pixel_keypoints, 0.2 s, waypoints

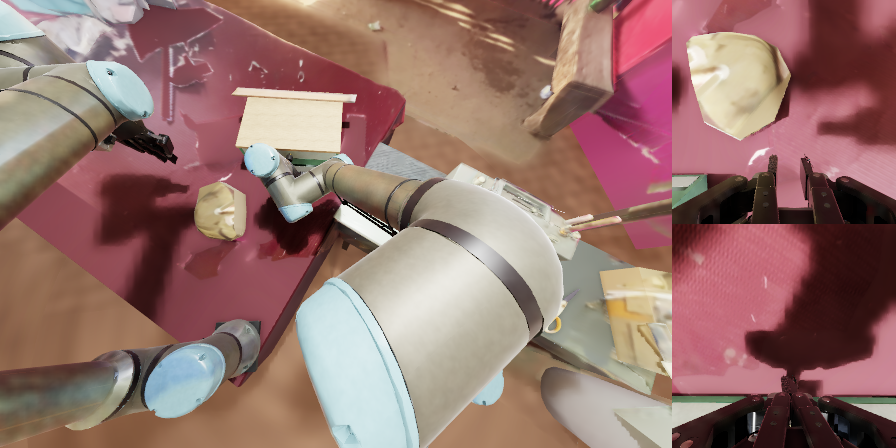R -166 -181 734, 0 -12 99, -100 -5 -1, 0. L -510 -201 569, -2 30 95, -100 -8 0, 24. Camera 680, 2 -30 -95

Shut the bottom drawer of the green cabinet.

R450428495461434496453434496 L292354500327400500338402500
